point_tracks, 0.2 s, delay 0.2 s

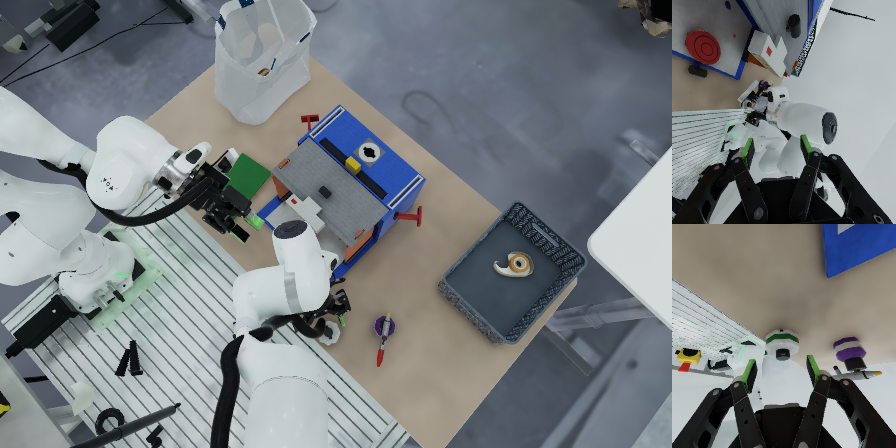R -25 255 1103, 18 70 69, 93 -35 12, 73. L -177 17 957, 76 60 24, 52 -35 -78, 73. Camera 1183, 0 -29 -96
0: (315.7, 298.8, 1.020)
1: (308.1, 334.5, 1.097)
2: (343.3, 320.4, 1.108)
10: (206.7, 197.1, 0.929)
11: (261.7, 224.3, 0.921)
12: (245.4, 238.8, 0.993)

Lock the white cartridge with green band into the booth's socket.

0: (318.4, 305.6, 1.052)
1: (318.1, 336.7, 1.132)
2: (337.7, 329.0, 1.138)
10: (206.6, 197.1, 0.928)
11: (261.7, 224.3, 0.921)
12: (245.3, 238.8, 0.993)
